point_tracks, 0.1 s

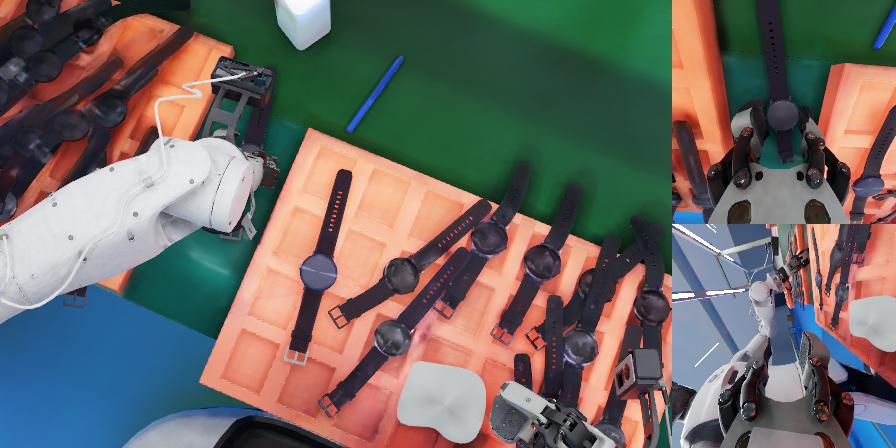R 176 179 983, -78 -57 26, 0 42 91, 40. L -110 -82 1201, 13 -17 98, 95 30 -7, 43. Camera 1181, 0 -19 -98
0: (605.2, 471.3, 0.952)
1: (511.2, 389.5, 0.956)
2: (501.8, 404.0, 1.010)
10: (225.5, 170.6, 1.084)
11: (272.3, 166.7, 1.199)
12: (225.0, 152.1, 1.203)

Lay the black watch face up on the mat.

0: (605.1, 471.6, 0.952)
1: (511.3, 389.6, 0.956)
2: (501.7, 404.3, 1.011)
10: (225.4, 171.9, 1.086)
11: (275.5, 168.6, 1.201)
12: (220.0, 151.9, 1.205)
